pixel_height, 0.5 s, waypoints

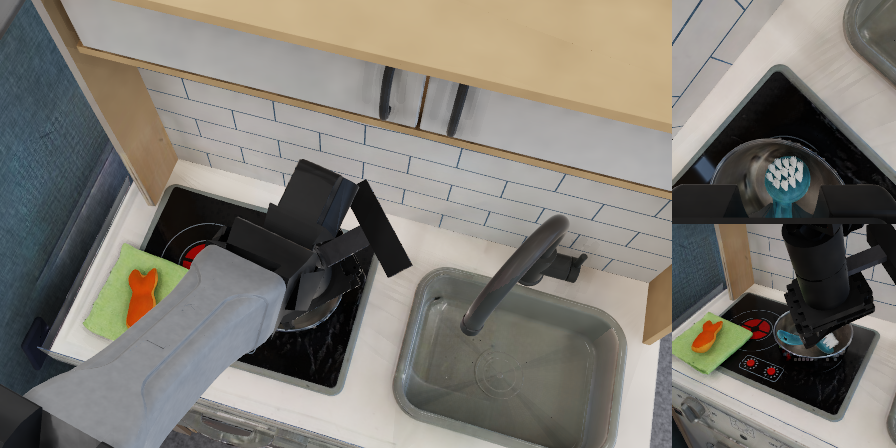R -58 722 254, 14 93 35, 46 25 -85, 15. Camera 823, 0 91 42, 100 0 0

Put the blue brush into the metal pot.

R283292099500500500495
